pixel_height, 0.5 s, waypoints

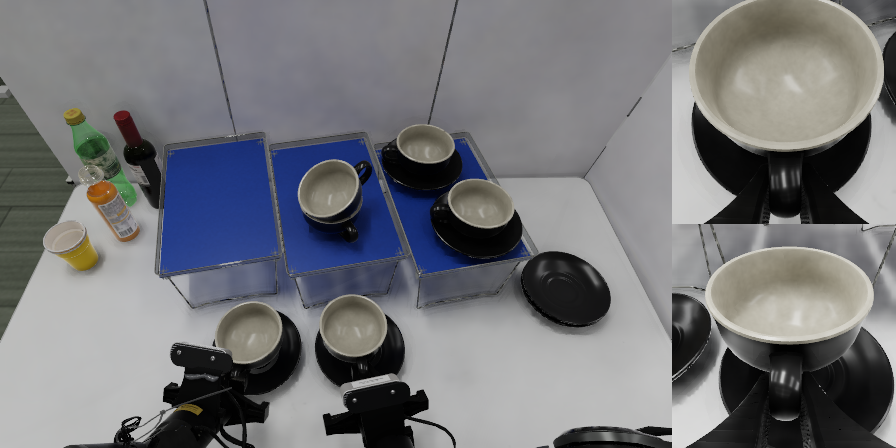R 38 648 217, -22 43 88, 97 3 23, 15. L -152 653 211, 18 73 66, 98 -5 -21, 15. Camera 732, 0 79 61, 100 0 0

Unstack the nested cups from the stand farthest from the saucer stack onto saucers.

R368378069502506497485 L237379073504497504485
